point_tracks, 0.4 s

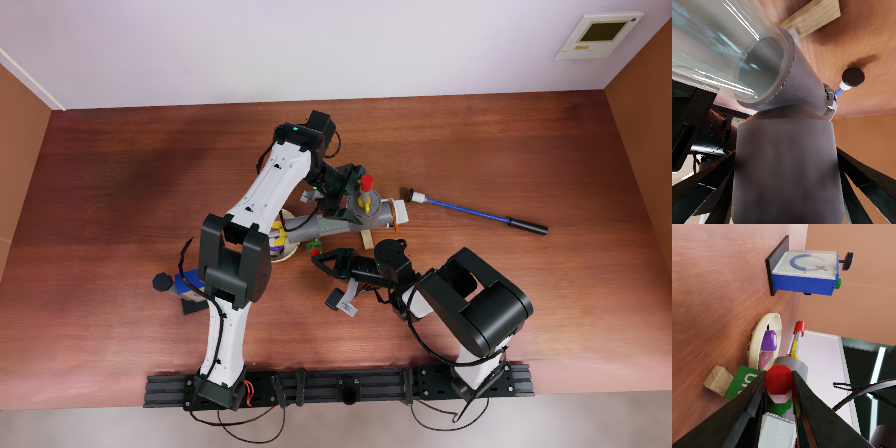R -39 82 849, -93 -15 32, -27 -30 -92, 21. L 60 -36 825, 72 48 50, 36 -88 32, 74. Camera 903, -1 -35 -94
0: (370.3, 271.0, 0.810)
1: (321.3, 262.7, 0.868)
2: (315.5, 258.9, 0.830)
10: (322.8, 177.3, 0.765)
11: (371.1, 189.0, 0.840)
12: (356.3, 226.3, 0.810)

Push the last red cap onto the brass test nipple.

0: (369.6, 266.4, 0.813)
1: (320.7, 256.1, 0.868)
2: (316.4, 253.0, 0.840)
10: (321.4, 182.2, 0.784)
11: (364.3, 197.6, 0.865)
12: (351.4, 229.1, 0.835)
